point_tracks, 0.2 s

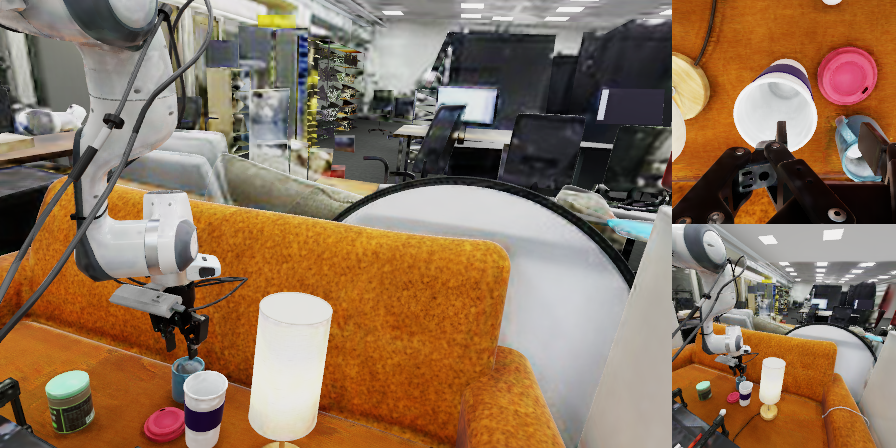R -326 267 861, -2 95 31, -92 -14 37, 56. Camera 809, 8 -93 -35
0: (176.4, 299.5, 0.824)
1: (196.1, 354.9, 0.847)
2: (168.3, 345.7, 0.875)

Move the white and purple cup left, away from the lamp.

0: (178.9, 304.2, 0.832)
1: (199.2, 358.7, 0.855)
2: (171.8, 349.6, 0.885)
